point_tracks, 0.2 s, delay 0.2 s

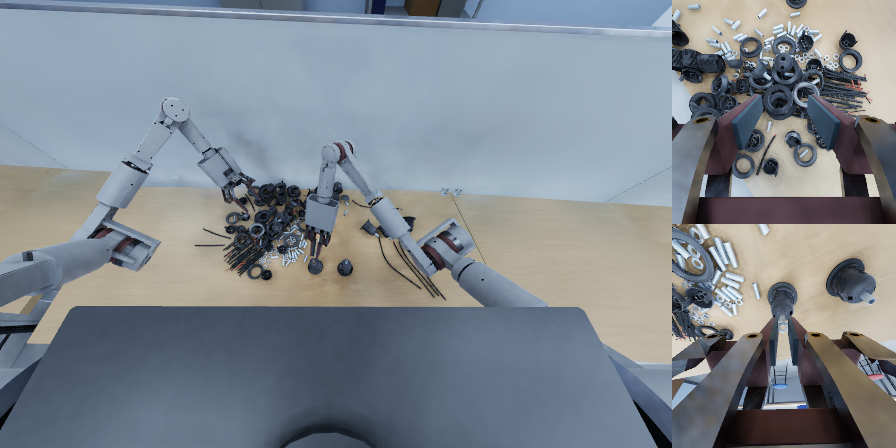R -66 90 688, -17 81 56, 94 31 -16, 11. L -292 -71 737, 34 65 68, -54 72 -43, 51. Base. Head 0 60. Camera 744, 1 -49 -87
0: (320.2, 221.4, 0.621)
1: (311.1, 250.3, 0.691)
2: (320.0, 253.5, 0.686)
10: (227.3, 175.1, 0.656)
11: (243.5, 210.4, 0.722)
12: (258.2, 196.4, 0.752)
base: (0.000, 0.000, 0.000)
head: (0.000, 1.047)

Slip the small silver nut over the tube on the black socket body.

0: (319.9, 223.9, 0.627)
1: (312.5, 252.9, 0.696)
2: (318.2, 254.9, 0.693)
10: (227.3, 175.0, 0.656)
11: (243.5, 210.5, 0.722)
12: (258.3, 196.3, 0.753)
base: (0.000, 0.000, -0.001)
head: (0.000, 1.046)
